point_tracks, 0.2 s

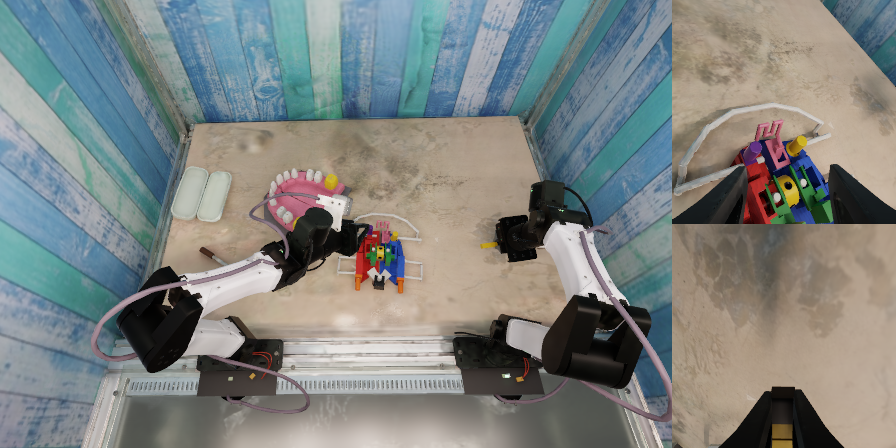R 404 49 920, -8 20 98, 14 97 -19, 11. L 53 5 891, 67 -30 68, 74 21 -64, 45. Camera 924, -2 -50 -86
0: (527.4, 235.7, 0.803)
1: (497.6, 237.8, 0.923)
2: (500.4, 250.1, 0.917)
10: (323.2, 243.0, 0.810)
11: (368.7, 229.2, 0.870)
12: (347.7, 223.3, 0.911)

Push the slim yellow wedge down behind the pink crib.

0: (519.6, 224.7, 0.795)
1: (487.8, 223.6, 0.914)
2: (488.9, 231.8, 0.913)
10: (328.2, 238.1, 0.794)
11: (374.0, 217.7, 0.847)
12: (352.5, 214.9, 0.892)
